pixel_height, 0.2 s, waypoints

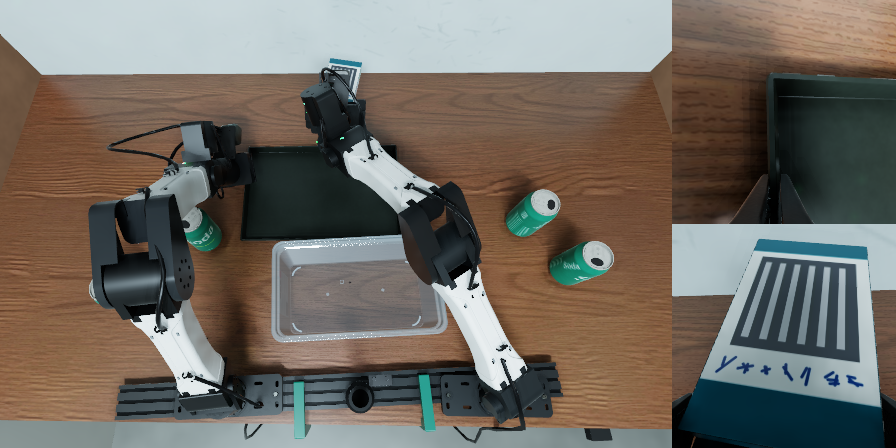R -12 723 567, 4 50 87, 100 0 -4, 84. L -222 786 438, 22 81 54, 97 -26 -1, 6. Camera 808, -2 94 35, 100 2 0

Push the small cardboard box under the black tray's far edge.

R326116045498492500495 L247168022500500500494
